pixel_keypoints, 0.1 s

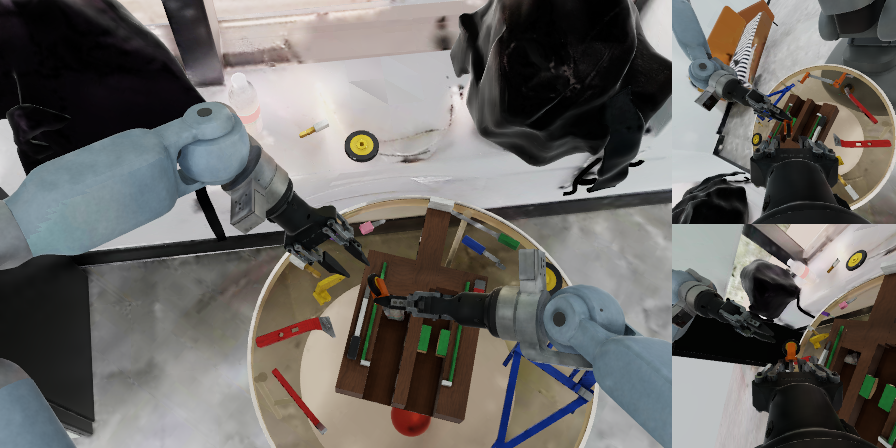R 74 118 1028, -83 -2 55, 54 15 82, 24. L 29 65 1012, 63 56 53, -77 48 41, 37. Camera 1232, 0 -40 -92

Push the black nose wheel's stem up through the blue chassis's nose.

R621625500545615510551615491 L472504504509583502537560504
